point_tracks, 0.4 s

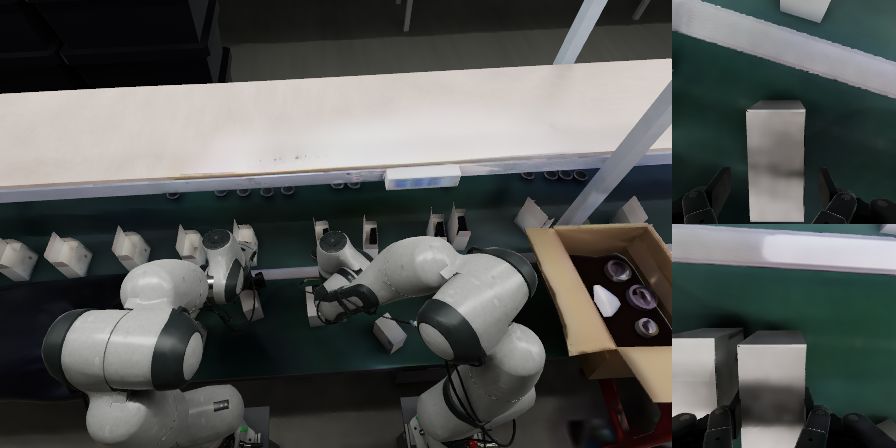R 0 236 1260, 2 55 83, 99 -11 5, 49. L -284 230 1263, 3 55 84, 94 -30 16, 76. Camera 1272, -2 -55 -83
0: (335.1, 282.3, 1.160)
1: (325.2, 299.7, 1.259)
2: (346.6, 297.1, 1.262)
10: (238.1, 279.9, 1.162)
11: (261.5, 291.3, 1.270)
12: (232.1, 301.1, 1.255)

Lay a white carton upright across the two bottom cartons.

0: (333.5, 284.3, 1.172)
1: (323.6, 301.2, 1.271)
2: (344.6, 298.7, 1.275)
10: (240.1, 281.1, 1.183)
11: (262.7, 292.2, 1.291)
12: (233.8, 301.9, 1.275)
